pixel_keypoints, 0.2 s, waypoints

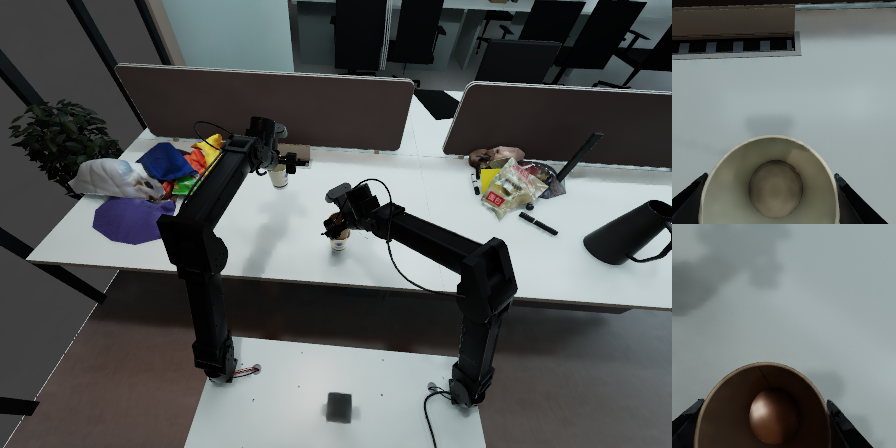R 11 -10 834, -43 0 90, 81 -44 38, 74. L -185 -186 844, 5 -9 99, 99 10 -5, 73. Camera 782, 2 -62 -78

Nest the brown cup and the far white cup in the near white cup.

R522498515491508516513491511 L430403500455414500428410500
